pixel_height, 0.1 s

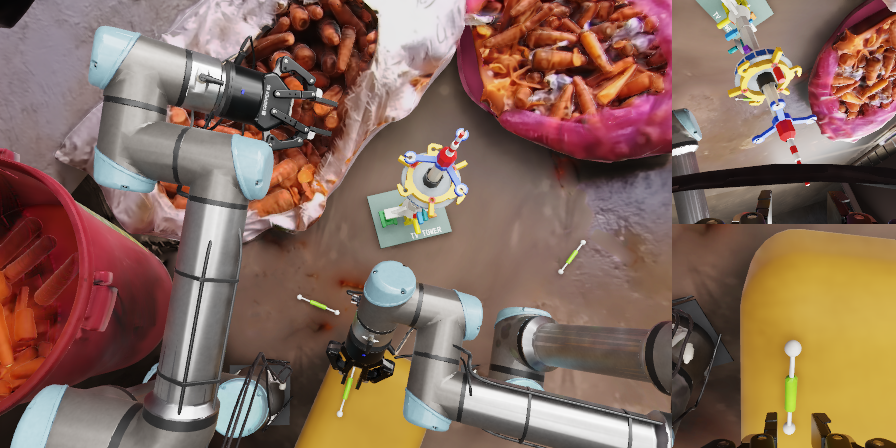R 34 1006 -79, -18 81 -55, 95 -1 -32, 26. L -15 671 333, 86 51 0, 20 -33 92, 41. Camera 1265, 0 97 24, 100 0 0

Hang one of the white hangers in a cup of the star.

R352380258500500500501 L325118594500500500499
